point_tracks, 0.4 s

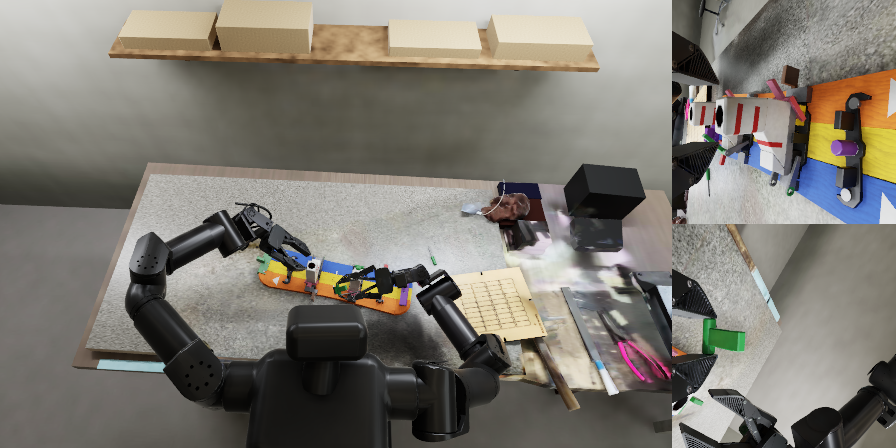R 15 203 1269, -98 20 7, -20 -98 9, 32. L -102 123 1335, 72 55 42, 22 -75 62, 52. Camera 1344, 0 -53 -85
0: (378.8, 281.7, 1.261)
1: (342.6, 297.5, 1.267)
2: (339.3, 280.8, 1.272)
10: (276.4, 241.9, 1.285)
11: (307.9, 252.6, 1.357)
12: (302.1, 270.5, 1.312)

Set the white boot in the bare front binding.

0: (378.8, 281.7, 1.261)
1: (341.6, 292.3, 1.268)
2: (340.3, 285.9, 1.270)
10: (276.7, 241.3, 1.279)
11: (307.8, 250.7, 1.357)
12: (303.3, 269.0, 1.310)
